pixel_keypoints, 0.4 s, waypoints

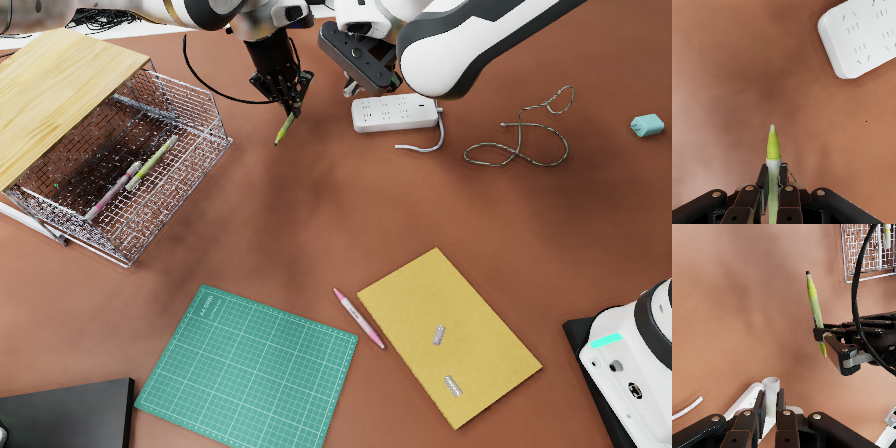R 31 -245 760, -27 24 93, -74 -67 -5, 13. L -86 -228 867, 22 61 76, 91 15 -39, 12. Camera 716, -3 -53 -85

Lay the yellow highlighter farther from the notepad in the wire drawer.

R519142555489202541482188535 L400156406449245358444251365
